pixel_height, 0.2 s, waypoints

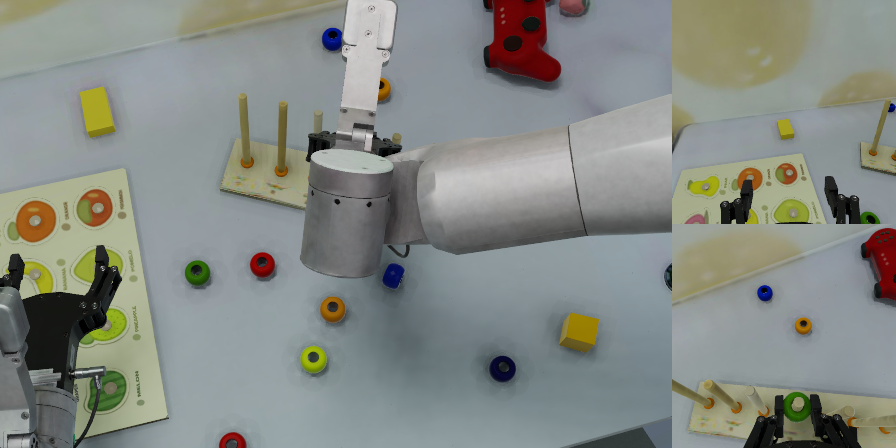R 20 738 422, 5 74 67, 99 4 -12, 25. L -255 718 278, -10 25 96, 99 0 10, 70. Camera 842, 0 91 41, 100 0 0

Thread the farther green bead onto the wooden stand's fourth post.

R355145097500500500493
